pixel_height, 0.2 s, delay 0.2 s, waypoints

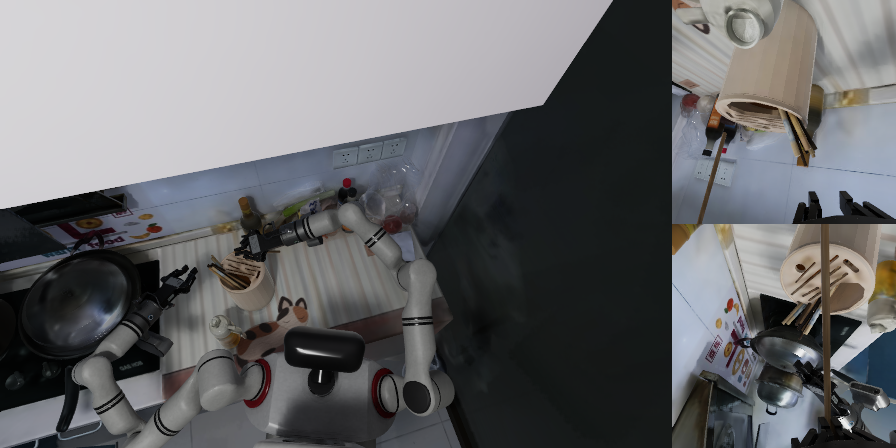R -239 849 410, -91 40 -13, 28 33 -90, 5. L -403 950 395, 37 32 87, -93 18 33, 25. Camera 1251, 2 86 51, 100 -2 0

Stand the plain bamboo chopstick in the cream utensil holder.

R199244452462518522496 L185272294499497501501
